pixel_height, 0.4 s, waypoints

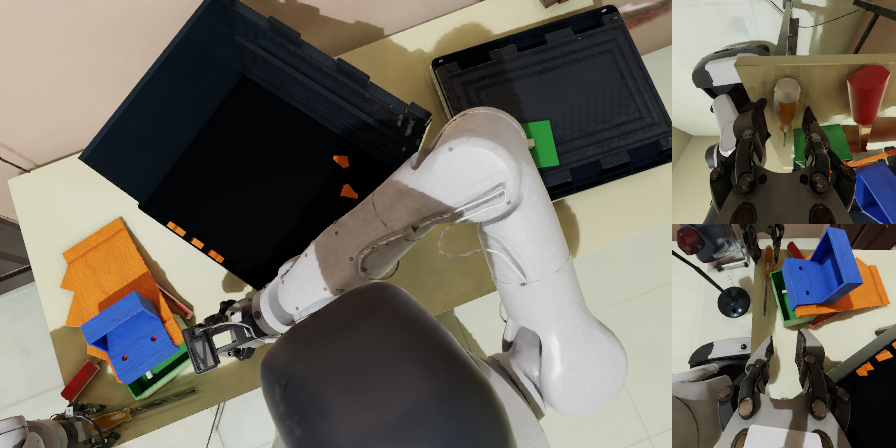R -205 1004 -7, -71 64 -29, -38 0 93, 31. L -433 1140 -159, 20 98 5, -36 3 93, 45. Camera 1166, 0 98 19, 100 0 0

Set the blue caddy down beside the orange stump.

R214341162500500500501 L097424049503500500483
